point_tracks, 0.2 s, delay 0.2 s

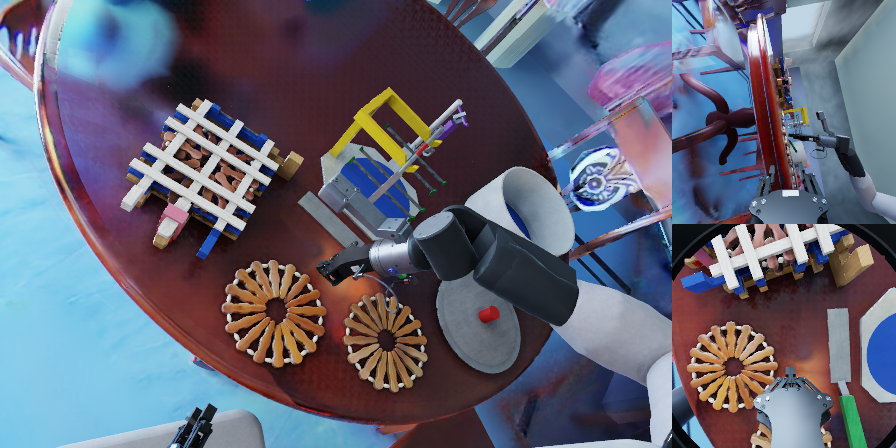R -23 75 819, -65 20 74, 56 -53 64, 0. L -184 263 645, 36 -70 62, 58 -35 -74, 45. Camera 697, 46 -44 -77
0: (371.9, 257.4, 0.730)
1: (319.5, 271.0, 0.813)
2: (326.3, 264.2, 0.825)
10: (146.4, 512.9, 0.571)
11: (209.2, 416.5, 0.621)
12: (191.6, 419.1, 0.669)

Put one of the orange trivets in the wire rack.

0: (371.6, 256.2, 0.729)
1: (319.1, 269.4, 0.811)
2: (325.8, 262.6, 0.824)
10: (146.9, 512.7, 0.570)
11: (206.8, 414.3, 0.618)
12: (195.1, 420.3, 0.669)
